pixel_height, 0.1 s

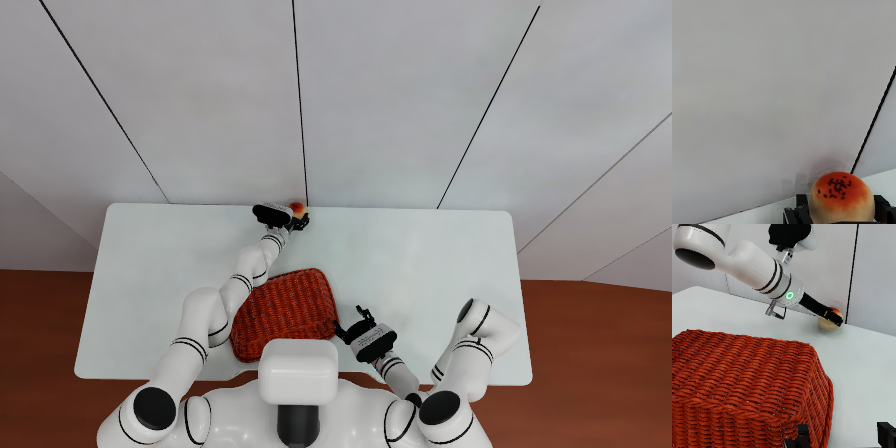R 57 1255 266, -43 60 67, 84 0 54, 62. L -95 1336 586, 23 65 72, 95 0 -30, 61. Camera 1368, 2 92 38, 100 -2 0

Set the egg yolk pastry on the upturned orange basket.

R349318113500500500499 L295214033500501500495
